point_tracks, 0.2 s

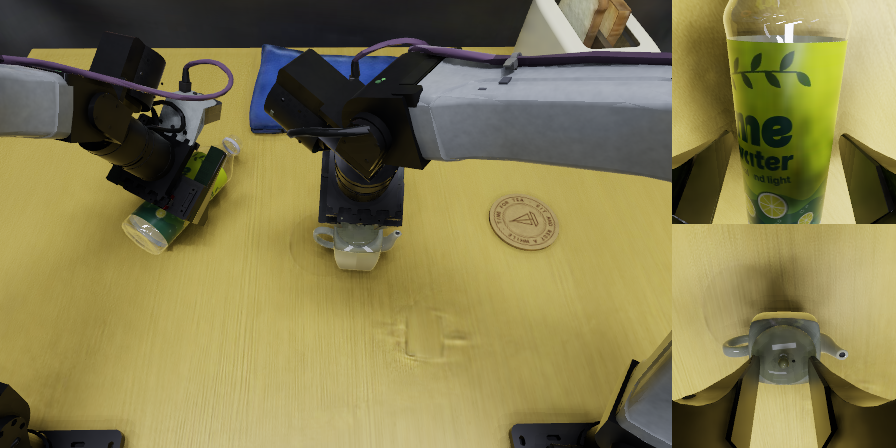R 28 -8 587, 2 9 100, 100 6 -2, 40. L -226 -30 674, 20 21 96, 87 42 -27, 87. Camera 569, 1 -57 -82
0: (362.3, 205.1, 0.467)
1: (334.5, 216.3, 0.588)
2: (382.3, 219.3, 0.586)
10: (124.8, 176.7, 0.559)
11: (207.2, 218.2, 0.659)
12: (149.0, 188.0, 0.688)

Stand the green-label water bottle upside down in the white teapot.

0: (362.2, 205.6, 0.467)
1: (350.3, 217.6, 0.586)
2: (366.4, 218.6, 0.586)
10: (124.8, 176.7, 0.559)
11: (195.6, 212.2, 0.665)
12: (159.8, 193.6, 0.682)
